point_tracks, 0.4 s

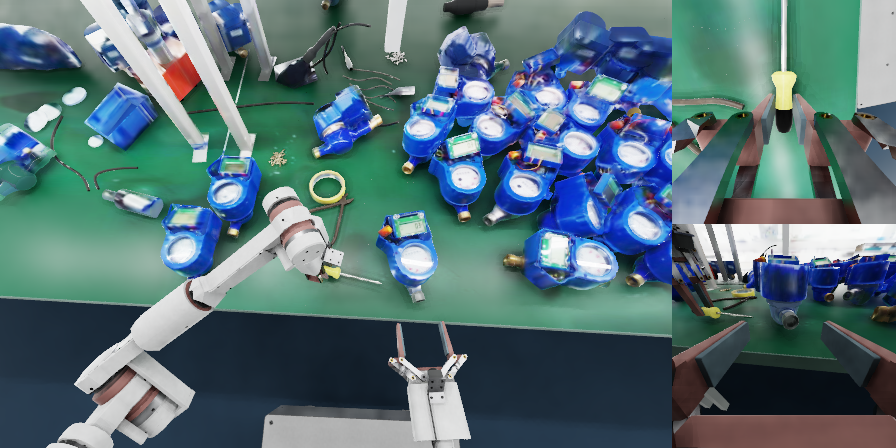R 166 198 617, -3 -81 59, 100 -6 -3, 76. L -25 100 693, 15 40 90, -25 90 -36, 20. Base. Camera 705, -5 -39 -92
0: (432.6, 392.3, 0.546)
1: (395.3, 325.3, 0.618)
2: (444.1, 322.8, 0.615)
10: (313.2, 251.6, 0.584)
11: (322.3, 277.5, 0.686)
12: (327.0, 260.6, 0.700)
base: (0.000, 0.000, 0.000)

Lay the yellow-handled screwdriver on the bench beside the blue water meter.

0: (432.7, 392.3, 0.546)
1: (394.8, 325.4, 0.618)
2: (444.7, 322.8, 0.616)
10: (313.5, 253.5, 0.591)
11: (323.6, 274.8, 0.696)
12: (326.0, 266.3, 0.703)
